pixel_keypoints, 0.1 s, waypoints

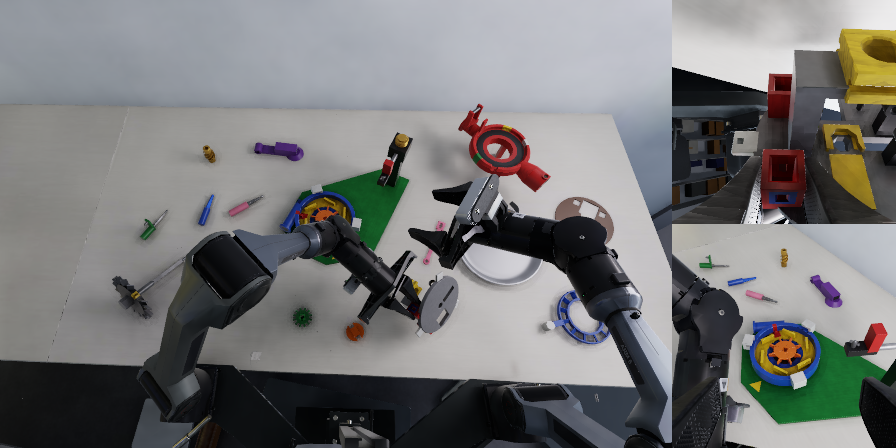R 155 -17 661, -74 -21 65, 53 -76 37, 79. L 149 165 773, 72 66 22, 61 -75 24, 22. Camera 871, 0 -42 -91

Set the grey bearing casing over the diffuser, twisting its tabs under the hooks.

R663508500577521498606452501 L533567498581617494572635498
